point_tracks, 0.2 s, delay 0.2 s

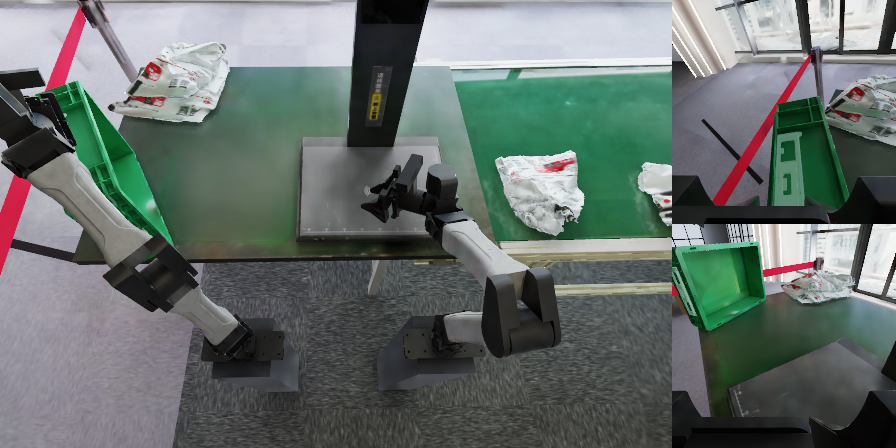R 86 -63 888, -86 -28 41, 47 -75 46, 53. L -586 -178 708, -56 -49 67, 83 -33 45, 44. Camera 914, 1 -47 -88
0: (415.2, 212.1, 0.839)
1: (363.8, 209.9, 0.871)
2: (375.9, 189.2, 0.905)
10: (46.9, 157.4, 0.627)
11: (65.1, 132.7, 0.722)
12: (27.3, 139.3, 0.693)

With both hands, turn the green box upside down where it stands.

0: (416.8, 211.2, 0.830)
1: (364.4, 209.6, 0.860)
2: (376.6, 187.2, 0.893)
10: (37.2, 170.7, 0.644)
11: (61.4, 143.0, 0.739)
12: (27.4, 153.1, 0.720)
